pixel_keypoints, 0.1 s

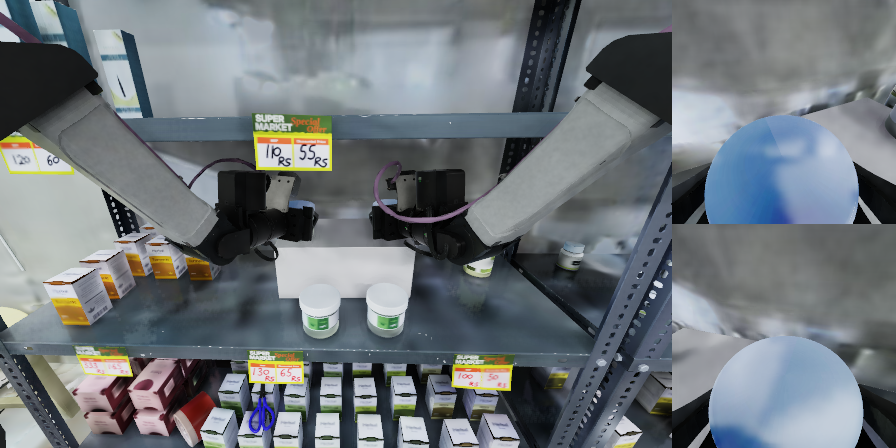R 119 -20 595, -26 -19 95, 96 -12 24, 75. L -84 -19 594, 38 -18 91, 92 14 -35, 75. Camera 377, -1 -93 -37

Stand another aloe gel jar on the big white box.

R580504504541492512562489497 L431503503474493516453489492
